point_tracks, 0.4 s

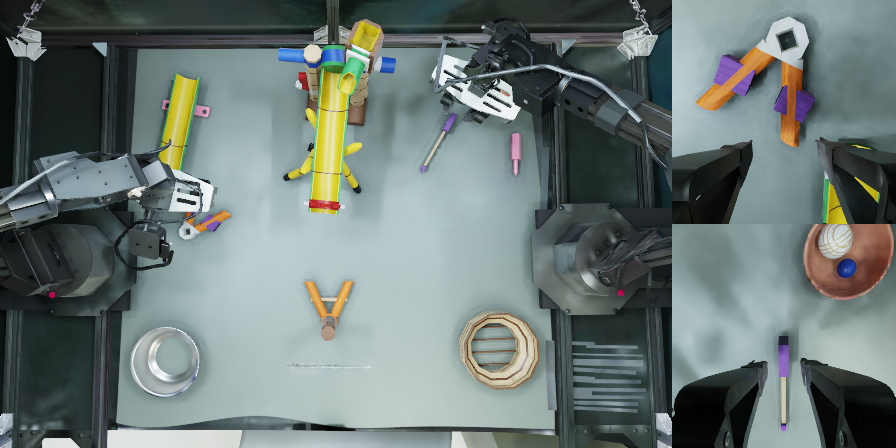R 223 -205 818, 0 7 100, 87 50 -3, 25. L -264 -57 812, 2 6 100, -98 -20 3, 44. Camera 854, 0 -7 -100
0: (478.6, 87.8, 0.699)
1: (446.8, 106.3, 0.819)
2: (468.4, 118.4, 0.818)
10: (164.7, 182.7, 0.693)
11: (174.0, 189.1, 0.813)
12: (208.1, 196.1, 0.812)

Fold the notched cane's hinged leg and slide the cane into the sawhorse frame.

0: (478.5, 87.8, 0.699)
1: (446.7, 106.3, 0.819)
2: (468.6, 118.5, 0.818)
10: (168.8, 186.1, 0.718)
11: (175.9, 192.7, 0.838)
12: (209.3, 199.3, 0.837)
